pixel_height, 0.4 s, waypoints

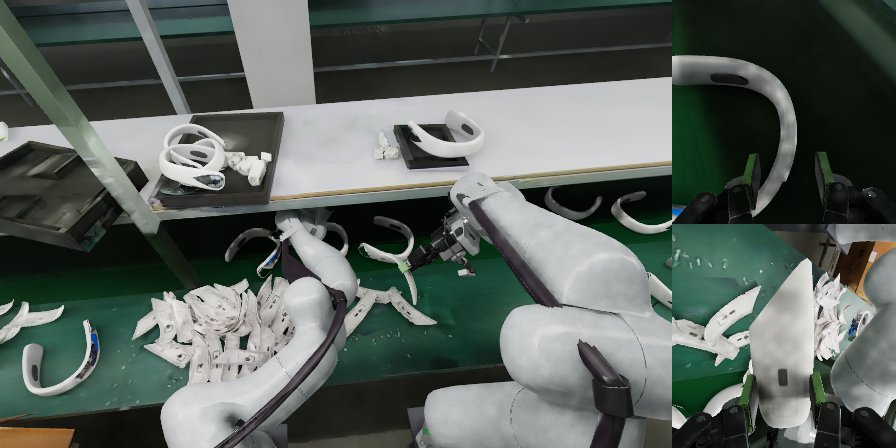R 185 780 484, -71 67 -23, -55 -72 -41, 46. L -286 1017 833, -69 69 22, 33 2 95, 52. Camera 1073, -2 76 64, 100 3 0

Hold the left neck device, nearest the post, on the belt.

R411269293499499495460 L274229059498500505501
